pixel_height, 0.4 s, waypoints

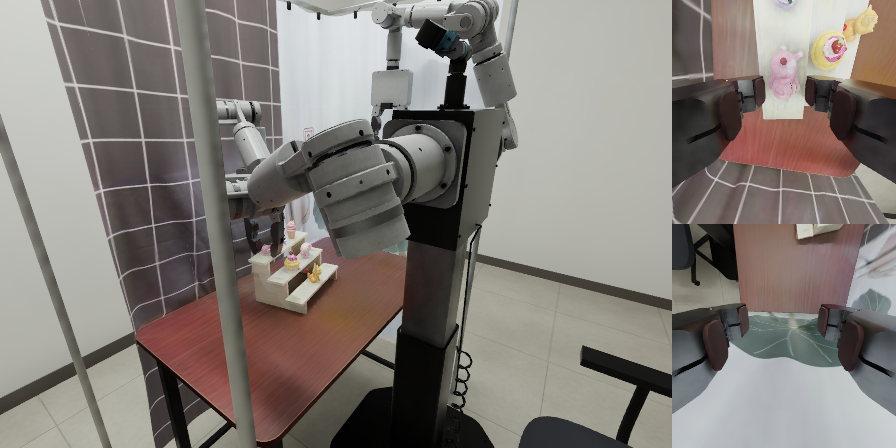R 208 160 1343, -2 100 -3, -80 0 60, 101. L -237 468 1011, 0 100 -1, 90 0 -43, 65. Camera 651, 0 34 94, 100 0 0

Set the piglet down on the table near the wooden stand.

R388147491500500500500 L266251185500500500465
